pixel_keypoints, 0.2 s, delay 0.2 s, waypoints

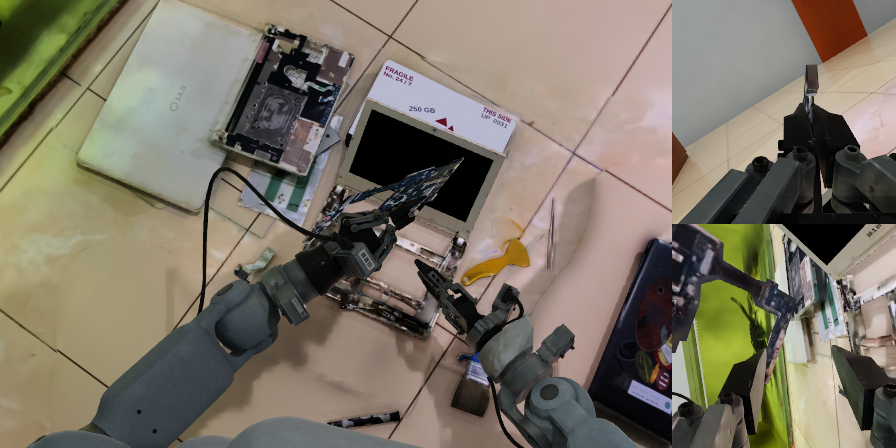R 133 73 1323, -62 -64 46, 19 44 88, 45. L 119 -31 1181, 84 -55 0, 53 80 27, 5. Camera 1467, 0 -26 -97

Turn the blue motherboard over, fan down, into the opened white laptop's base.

R654678496597589509607611503 L514557521590502525584485525
